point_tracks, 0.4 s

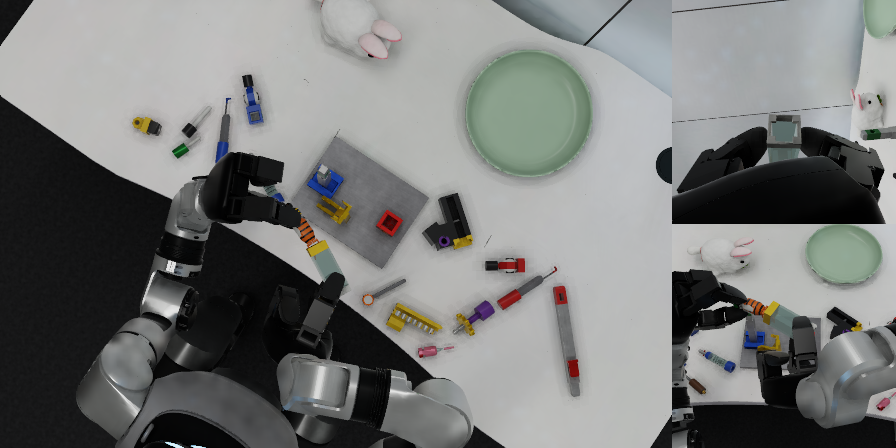R -4 68 1109, 39 -92 8, -9 4 99, 23, tips -10 59 134, -11 91 131, -47 33 64. L -51 -7 1108, 96 28 6, 7 -4 -100, 18, tips 4 69 123, 6 93 129, 44 39 55. Camera 1392, 0 -7 -100
0: (295.2, 367.8, 1.099)
1: (334.1, 278.7, 1.087)
2: (331.0, 278.1, 1.130)
3: (-0.010, 0.059, 0.134)
4: (-0.011, 0.091, 0.131)
5: (-0.047, 0.033, 0.064)
10: (202.4, 191.4, 1.101)
11: (295.7, 217.5, 1.090)
12: (294.9, 218.8, 1.127)
13: (0.004, 0.069, 0.123)
14: (0.006, 0.093, 0.129)
15: (0.044, 0.039, 0.055)

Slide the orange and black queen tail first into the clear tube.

0: (295.2, 367.8, 1.099)
1: (333.2, 278.5, 1.099)
2: (331.7, 278.3, 1.119)
4: (-0.011, 0.091, 0.132)
10: (205.4, 195.8, 1.103)
11: (298.5, 221.8, 1.100)
12: (298.0, 222.4, 1.120)
14: (0.007, 0.094, 0.130)
